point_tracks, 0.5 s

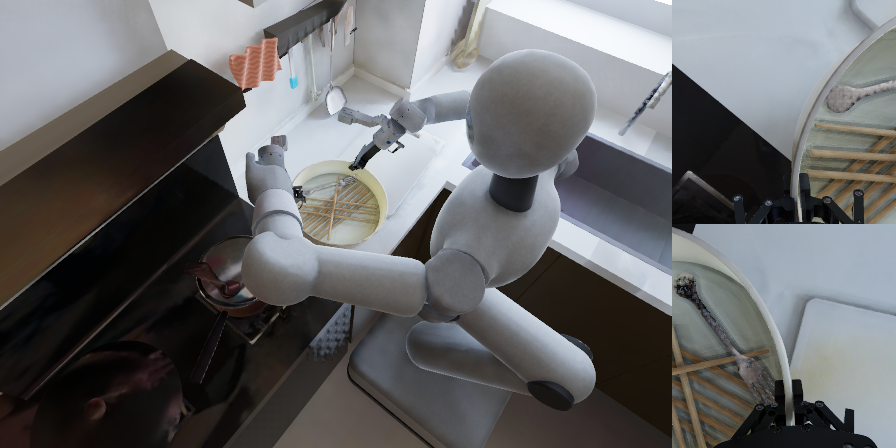R 53 -179 1257, -54 41 74, 29 -73 61, 6. L -131 -60 1176, 6 27 96, 99 -14 -2, 4. Camera 1105, 0 -54 -84
0: (377.1, 144.4, 1.169)
1: (352.1, 168.6, 1.249)
2: (354.4, 163.1, 1.265)
10: (283.1, 188.4, 1.061)
11: (294.6, 202.7, 1.176)
12: (286.4, 203.8, 1.176)

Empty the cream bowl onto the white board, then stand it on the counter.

0: (386.7, 126.2, 1.179)
1: (358.7, 146.8, 1.261)
2: (360.2, 142.5, 1.272)
10: (296.0, 168.3, 1.063)
11: (301.8, 181.1, 1.181)
12: (294.9, 181.7, 1.180)
